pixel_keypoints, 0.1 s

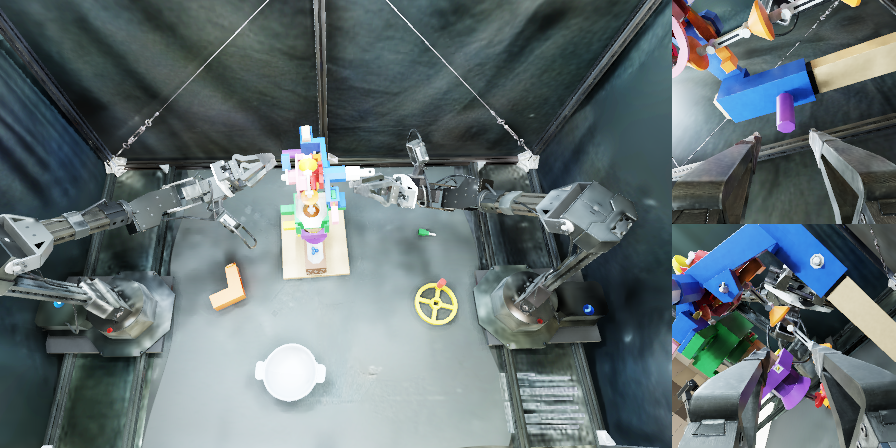R 44 -79 892, -97 -12 -22, -18 -28 94, 31. L -137 -132 882, 94 -34 7, -4 9 99, 37. Camera 1043, 2 -43 -90

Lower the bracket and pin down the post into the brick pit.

R568445502520437491514423495 L383432502438409502435399502
